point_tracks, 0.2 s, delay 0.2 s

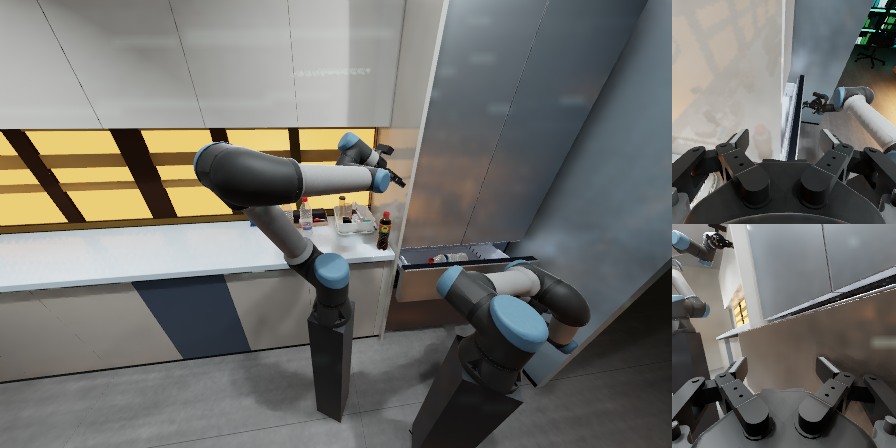R 796 296 1065, -88 -38 30, 42 -28 86, 85. L 263 -178 847, 78 42 46, 27 45 -85, 85. Camera 666, 0 -87 -49
0: (509.5, 289.7, 1.029)
1: (486.4, 284.5, 1.019)
2: (481.9, 274.2, 1.110)
10: (378.2, 167.0, 0.792)
11: (404.3, 185.9, 0.803)
12: (391.2, 179.4, 0.892)

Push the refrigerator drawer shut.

0: (504.5, 285.4, 1.055)
1: (481.9, 280.2, 1.046)
2: (477.9, 270.6, 1.136)
10: (377.1, 171.5, 0.812)
11: (401.5, 191.0, 0.825)
12: (388.8, 184.1, 0.914)
